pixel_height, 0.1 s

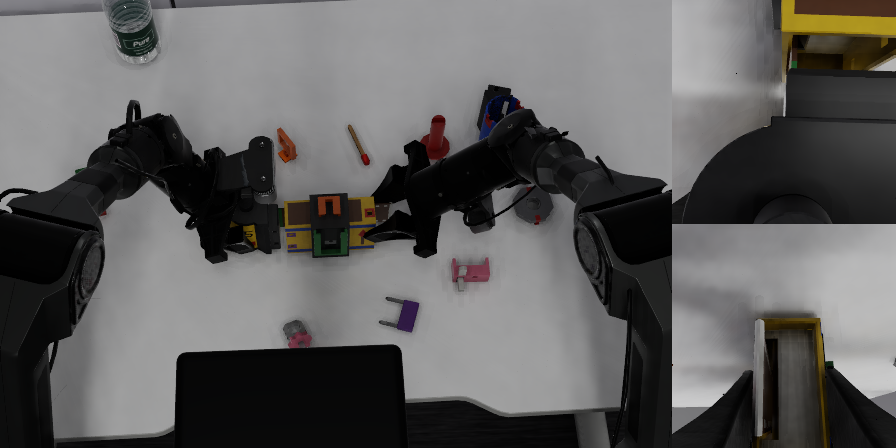R 50 1096 552, -70 71 -4, 5 -1 -100, 36. L -115 1125 557, 38 92 2, 7 0 -100, 49. Camera 1144, 0 89 45, 100 0 0

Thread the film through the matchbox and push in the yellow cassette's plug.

R377220048500500500488 L252226020500500499488
